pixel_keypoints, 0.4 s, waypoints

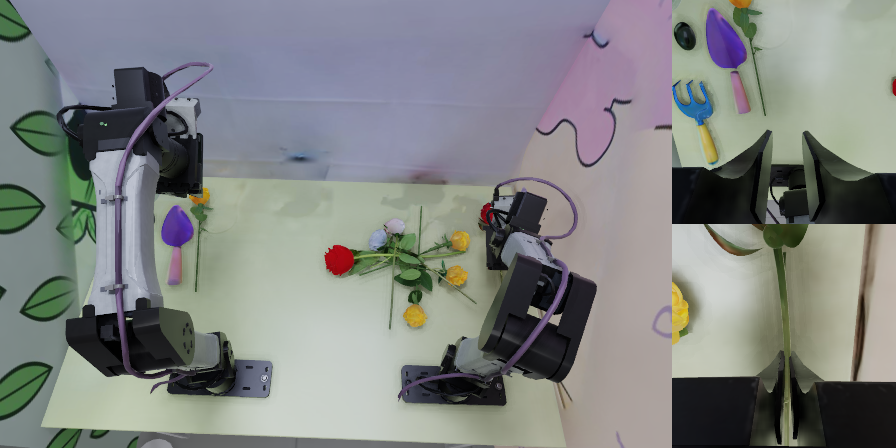R 372 87 940, 24 6 97, 97 -1 -24, 4. L -258 -61 738, 1 5 100, 100 3 -1, 26. Camera 870, 0 -52 -86

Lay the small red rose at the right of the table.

R670562506657559505665559507 L328434500370450500343449500
